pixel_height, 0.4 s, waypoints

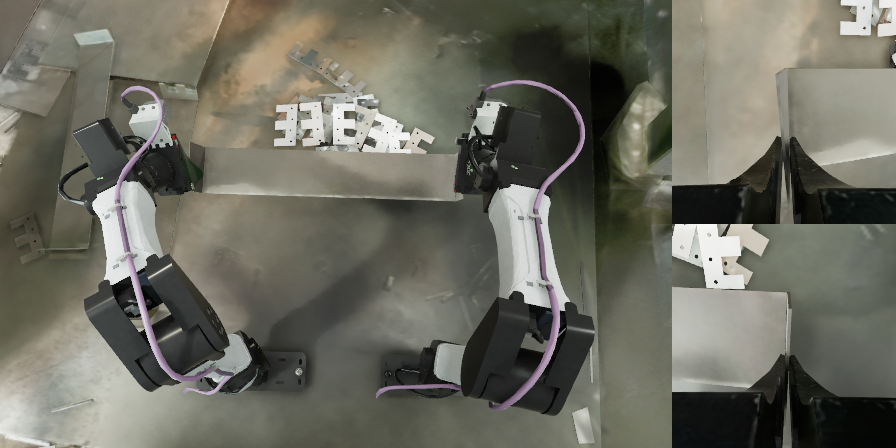R 241 768 348, -6 81 58, 100 7 0, 2. L -262 773 358, 27 69 67, 95 -31 -6, 6. Camera 890, 1 95 31, 100 -1 0

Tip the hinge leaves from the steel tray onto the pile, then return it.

R456215090471497500498 L195218083474496496494
